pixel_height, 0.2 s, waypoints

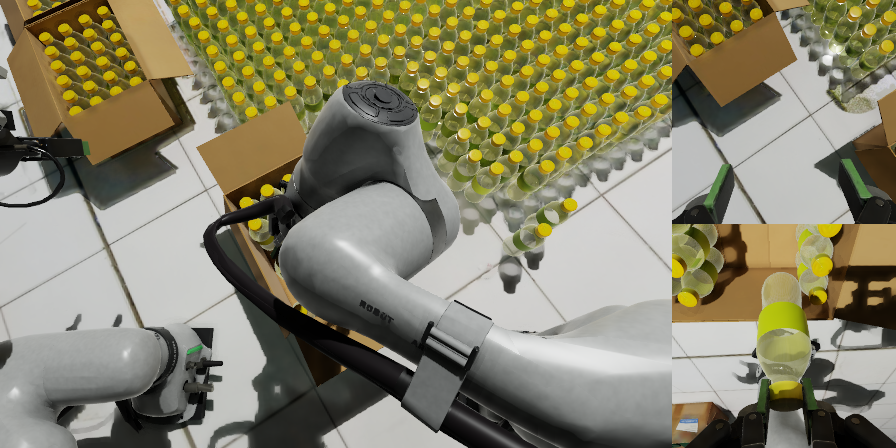R -106 570 108, -40 89 -24, 51 0 -86, 30. L -488 527 295, 0 88 48, 100 0 0, 91. Camera 929, -4 96 28, 100 4 0

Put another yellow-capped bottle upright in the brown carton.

R272268376500501501470
